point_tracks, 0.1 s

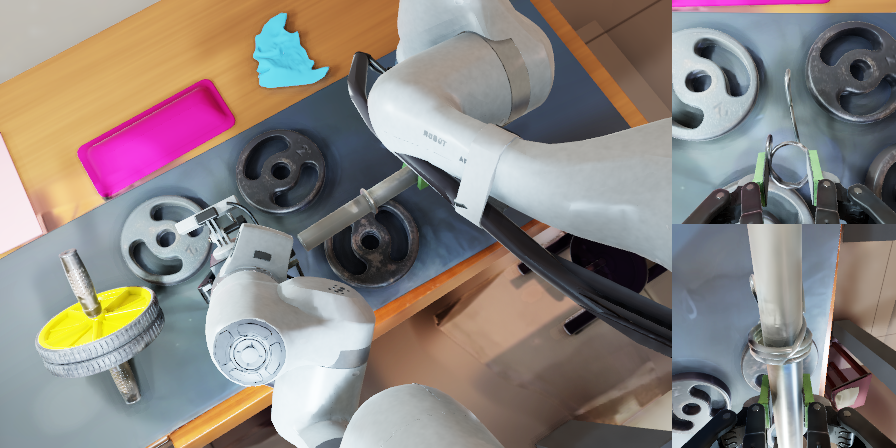R 116 -74 892, 3 50 86, 51 74 -45, 28. L -133 44 948, -15 -24 96, 87 -48 2, 38. Camera 1005, 0 -26 -97
0: (427.6, 114.3, 0.788)
1: (410.0, 158.8, 0.903)
2: (429.5, 183.0, 0.881)
10: (247.3, 280.3, 0.833)
11: (263.1, 244.6, 0.949)
12: (228.8, 263.6, 0.948)

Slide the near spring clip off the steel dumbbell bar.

0: (427.6, 114.4, 0.788)
1: (415.5, 165.7, 0.896)
2: (423.7, 175.8, 0.887)
10: (252.2, 282.9, 0.868)
11: (249.4, 249.4, 0.980)
12: (237.1, 254.6, 0.978)
